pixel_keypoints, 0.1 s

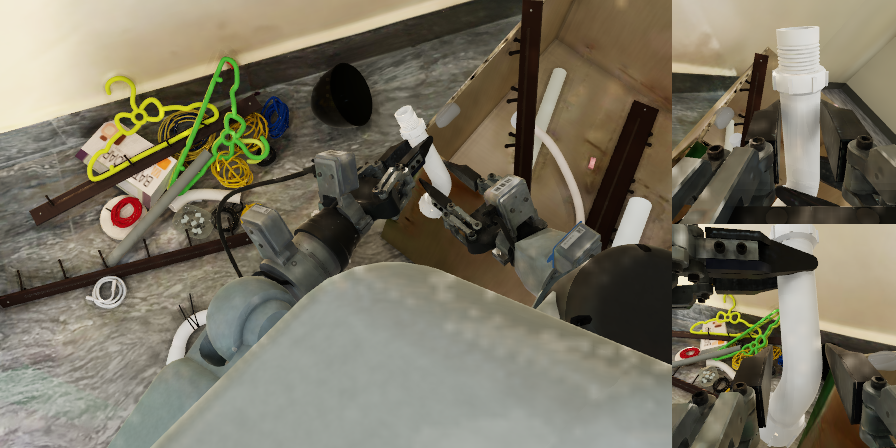R 124 -60 911, -60 -56 57, 76 -62 19, 36. L 99 -97 881, 63 -68 38, 63 16 -76, 23. Camera 1202, 0 -37 -93

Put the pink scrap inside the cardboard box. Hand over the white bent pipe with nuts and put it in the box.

R671510501594435506606421498 L521479500589380510576378490
